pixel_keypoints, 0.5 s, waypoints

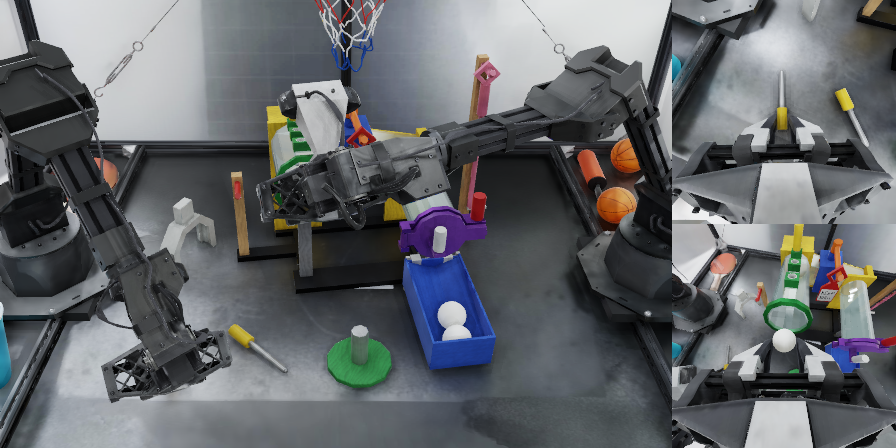R -32 -29 902, -21 9 97, 96 -16 22, 38. L -226 200 936, -24 33 91, 92 -23 33, 16. Camera 729, 0 -81 -59

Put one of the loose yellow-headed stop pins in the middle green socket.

R491432529453456526491447524 L332640480339672477325681483
